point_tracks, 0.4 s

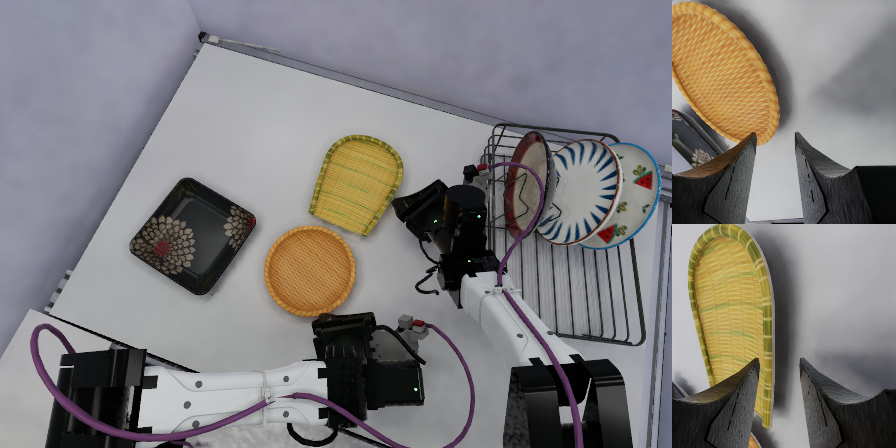R 135 -37 780, -21 -56 80, 65 53 54, 31. L -12 177 688, 6 -25 97, 21 95 24, 31. Camera 774, 0 -33 -94
0: (427.8, 241.1, 0.684)
1: (396.3, 198.1, 0.766)
2: (410.7, 212.4, 0.794)
10: (323.3, 365.9, 0.572)
11: (332.4, 337.5, 0.694)
12: (326.3, 311.7, 0.682)

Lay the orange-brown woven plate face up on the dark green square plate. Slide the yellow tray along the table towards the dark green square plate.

0: (427.7, 241.4, 0.685)
1: (396.3, 198.5, 0.767)
2: (410.6, 213.0, 0.795)
10: (315.9, 367.2, 0.577)
11: (317.0, 337.8, 0.699)
12: (313.9, 312.1, 0.685)
